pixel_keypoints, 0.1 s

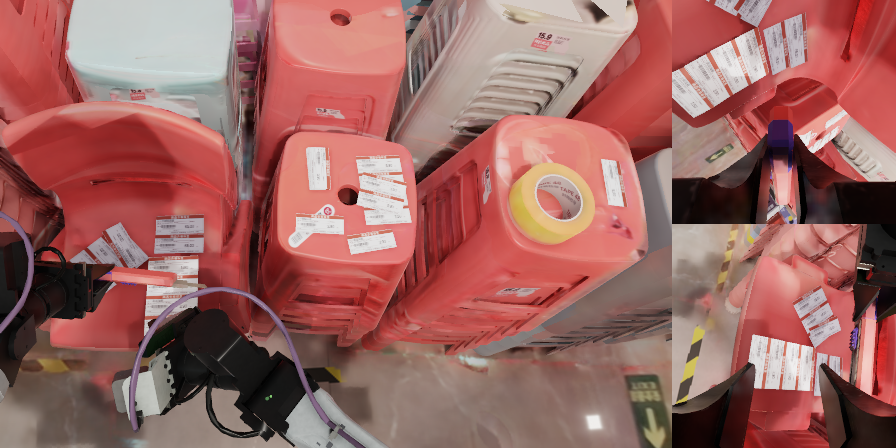R -261 175 735, -92 0 38, -10 -97 -23, 54. L -357 76 772, -1 -23 97, 11 -97 -23, 16. Camera 975, 17 -36 -92

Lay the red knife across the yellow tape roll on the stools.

R390695525328690534316634501 L231611542273589545273608534
